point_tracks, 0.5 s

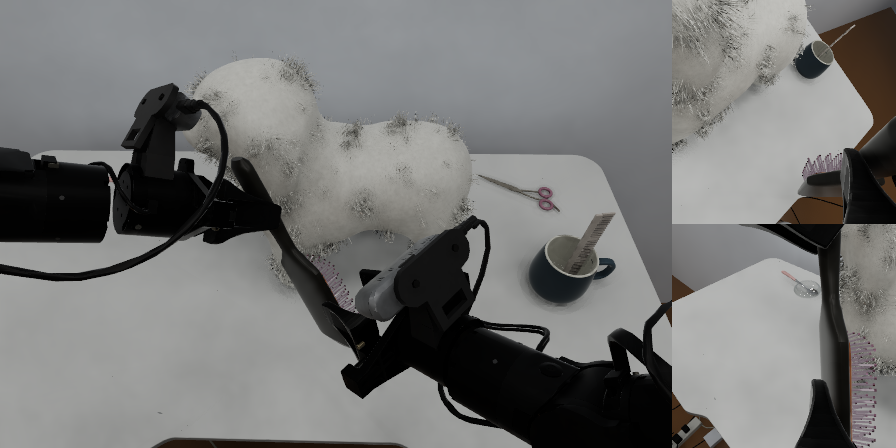R 16 69 453, -66 -24 71, 71 -51 49, 45. L -72 -10 457, 78 9 62, 61 12 -78, 23. Camera 708, -1 -62 -79
0: (461.0, 351.1, 0.368)
1: (328.5, 318.2, 0.437)
2: (376.3, 277.7, 0.469)
10: (127.7, 197.6, 0.382)
11: (271.2, 215.5, 0.440)
12: (249.2, 210.8, 0.474)

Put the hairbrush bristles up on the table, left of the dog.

0: (432.8, 328.6, 0.362)
1: (298.0, 287.5, 0.422)
2: (347.9, 242.5, 0.451)
10: (127.8, 197.4, 0.382)
11: (265.1, 213.8, 0.449)
12: (254.8, 211.6, 0.465)
